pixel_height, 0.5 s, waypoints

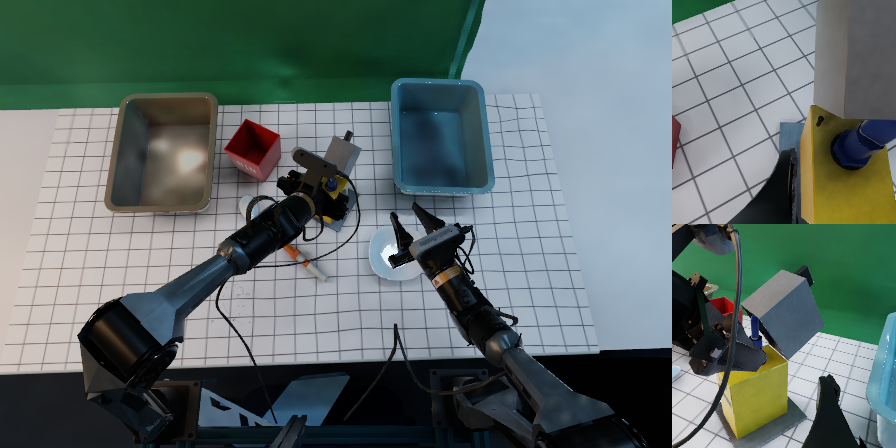R 138 689 259, -44 14 89, 90 0 45, 39. L -14 740 337, 32 71 63, 88 1 -47, 75. Camera 878, 1 94 33, 100 -1 0

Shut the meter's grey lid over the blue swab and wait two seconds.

R406215189500500500501 L324198102497500501501
